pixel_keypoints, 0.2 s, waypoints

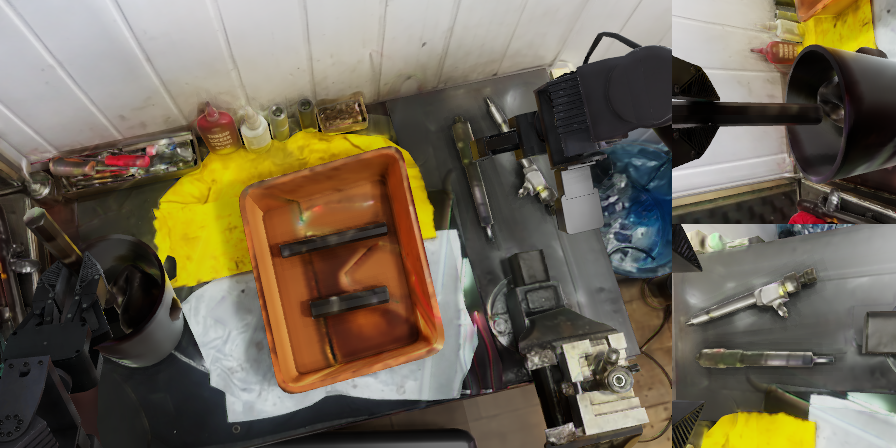R 256 -113 1011, -5 1 100, -98 20 -5, 103. L -299 51 811, -11 -63 77, -99 12 -4, 20. Camera 1073, 0 -26 -97

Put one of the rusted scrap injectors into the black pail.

R705367500717371500635396500 L240695553249584549266581548
